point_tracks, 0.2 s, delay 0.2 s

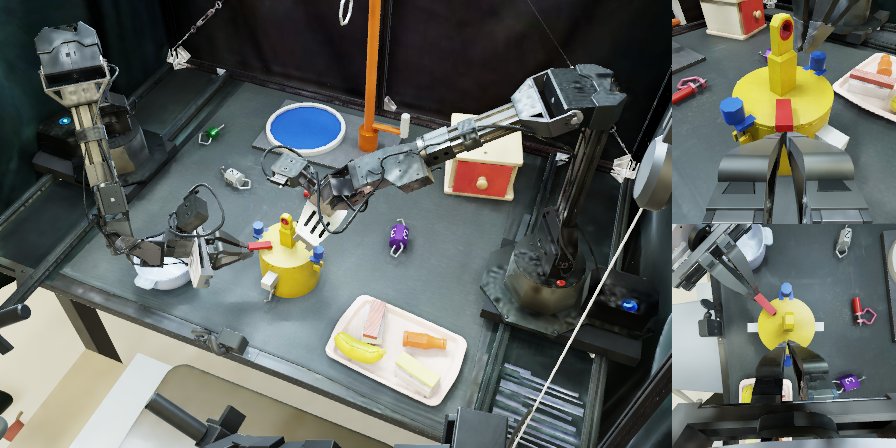R -57 20 1084, -46 40 79, 45 -66 60, 0. L -162 50 1110, 90 4 44, 28 71 -64, 0. Camera 948, 0 -68 -74
0: (334.9, 207.1, 0.989)
1: (301.1, 239.2, 1.079)
2: (306.6, 231.6, 1.090)
10: (180.3, 249.8, 1.057)
11: (247.9, 255.5, 1.103)
12: (245.8, 247.4, 1.116)

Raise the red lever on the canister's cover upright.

0: (334.5, 206.1, 0.989)
1: (300.7, 238.1, 1.078)
2: (306.2, 230.6, 1.090)
10: (184.6, 233.3, 1.030)
11: (253.9, 239.9, 1.075)
12: (251.8, 231.9, 1.088)
